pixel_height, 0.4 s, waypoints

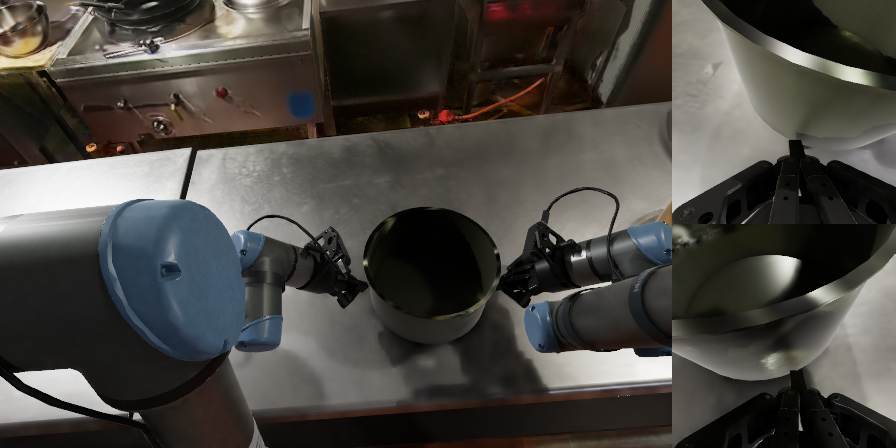R 249 800 449, -60 76 25, 42 3 91, 1. L -28 799 462, 62 76 18, 33 -4 -94, 0. Camera 827, -8 78 62, 99 10 0

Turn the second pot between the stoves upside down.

R494286028500500500499 L362287028500500500499
